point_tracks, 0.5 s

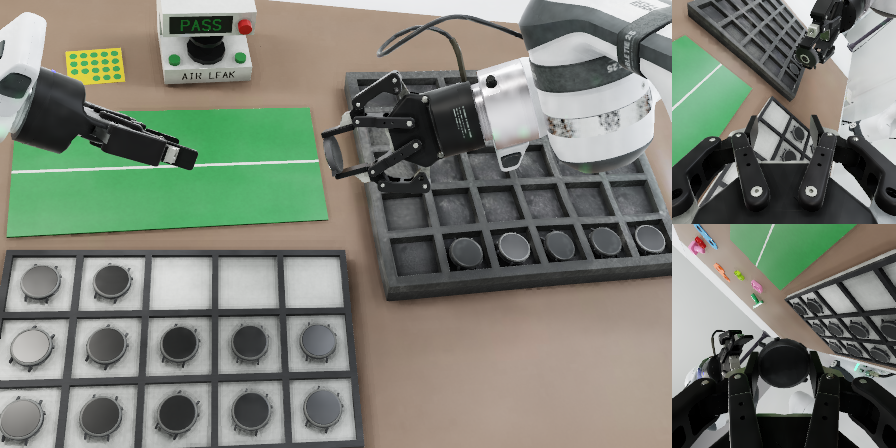R 2 -81 822, -94 24 22, 30 92 26, 46. L -169 -77 777, 79 24 56, 49 31 -82, 60. Camera 858, 15 -51 -85
0: (440.7, 123.9, 0.795)
1: (328.9, 125.1, 0.813)
2: (346.3, 180.2, 0.831)
10: (66.9, 116.4, 0.709)
11: (190.6, 161.7, 0.744)
12: (167.4, 144.5, 0.810)

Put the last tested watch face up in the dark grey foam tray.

0: (467.1, 140.4, 0.789)
1: (377.7, 179.5, 0.854)
2: (390.0, 197.9, 0.857)
10: (81.2, 139.2, 0.699)
11: (179.2, 209.4, 0.772)
12: (138.5, 180.8, 0.819)
